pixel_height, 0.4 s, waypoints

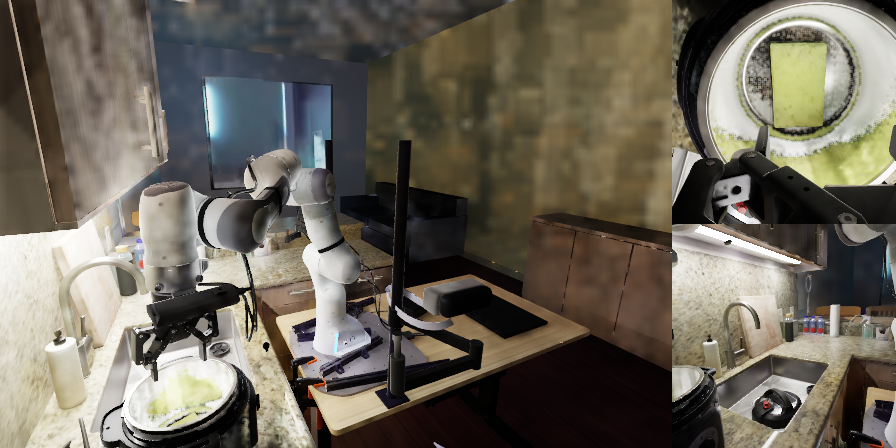R -295 415 547, -3 100 -4, -71 -4 -70, 83. Camera 834, 0 24 97, 100 0 0

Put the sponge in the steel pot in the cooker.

R185359433502498500499
